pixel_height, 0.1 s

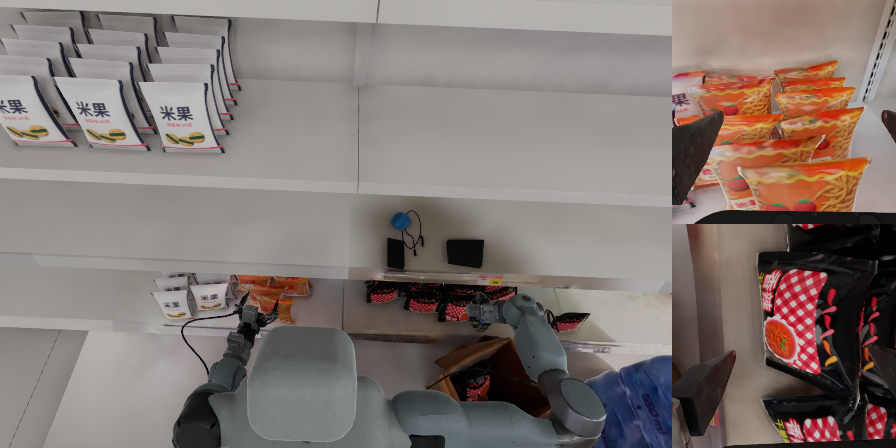R 529 1342 497, -14 93 35, 0 -35 94, 92. L -216 1217 504, 21 27 94, 98 -1 -22, 101. Camera 1602, 2 84 55, 100 -2 0

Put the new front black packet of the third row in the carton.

R470311259500500500501
